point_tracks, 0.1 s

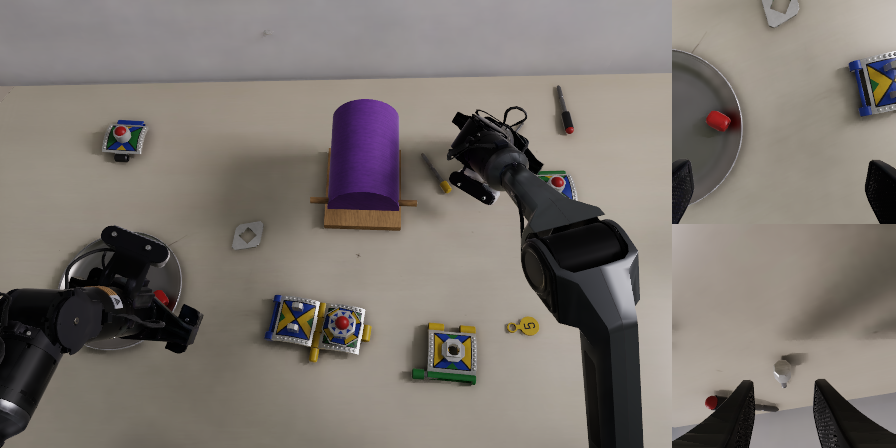R 293 -142 982, 43 -14 89, -77 -57 29, 34. L -229 106 729, 17 8 98, 92 35 -19, 98. Camera 872, -3 -43 -90
0: (491.0, 143.1, 0.875)
1: (517.0, 150.8, 0.975)
2: (490.7, 134.6, 0.990)
10: (107.4, 312.1, 0.611)
11: (199.7, 323.1, 0.718)
12: (121.5, 288.7, 0.740)

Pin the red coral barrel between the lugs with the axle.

0: (496.2, 142.0, 0.895)
1: (520.3, 148.8, 0.995)
2: (493.9, 133.4, 1.010)
10: (107.5, 312.1, 0.611)
11: (200.1, 323.3, 0.718)
12: (121.1, 288.5, 0.741)
